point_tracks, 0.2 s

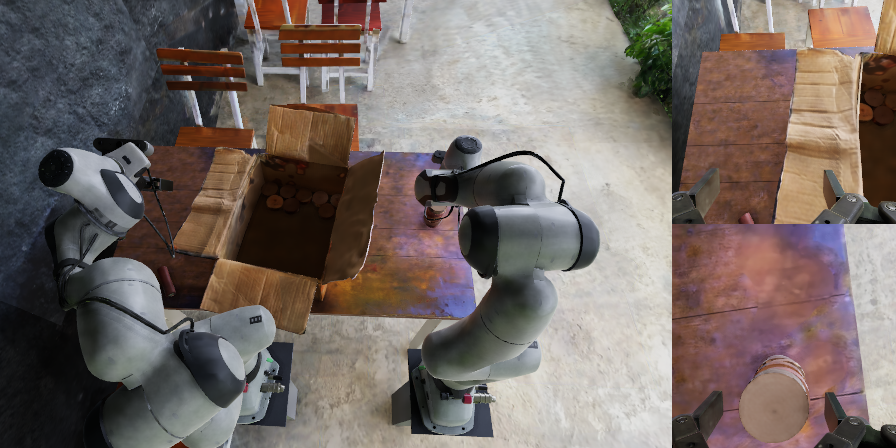R 348 -77 1329, 4 36 93, 98 14 -10, 85. L -481 -99 1031, 3 -1 100, 100 6 -3, 87. Camera 1242, 0 -49 -87
0: (446.4, 185.1, 1.217)
1: (423.1, 199.1, 1.334)
2: (454.3, 203.4, 1.324)
10: (127.6, 181.8, 0.911)
11: (173.3, 187.7, 1.029)
12: (133.4, 185.4, 1.033)

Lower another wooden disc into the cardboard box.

0: (447.1, 187.8, 1.222)
1: (423.0, 201.2, 1.338)
2: (454.1, 206.3, 1.329)
10: (127.6, 181.8, 0.911)
11: (173.4, 187.6, 1.029)
12: (133.4, 185.3, 1.033)
